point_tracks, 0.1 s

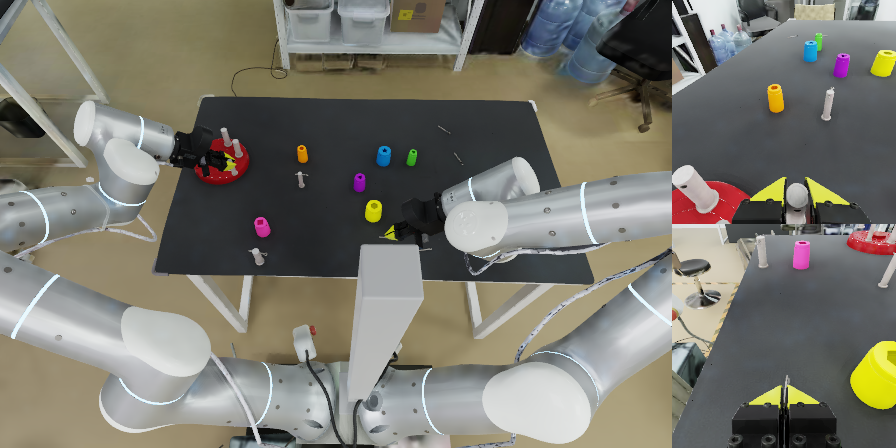R 150 32 1036, -70 35 62, 1 -86 51, 2. L -304 -173 1095, 68 13 72, 31 84 -44, 13. Camera 969, -1 -50 -87
0: (428.8, 219.8, 0.961)
1: (391.5, 239.3, 1.030)
2: (391.0, 232.2, 1.041)
10: (189.9, 152.5, 1.009)
11: (231.0, 168.0, 1.088)
12: (228.8, 159.2, 1.102)

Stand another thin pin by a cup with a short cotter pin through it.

0: (429.0, 214.9, 0.963)
1: (391.6, 234.1, 1.032)
2: (391.1, 227.7, 1.042)
10: (199.5, 156.7, 1.008)
11: (239.8, 170.9, 1.088)
12: (238.6, 165.5, 1.098)
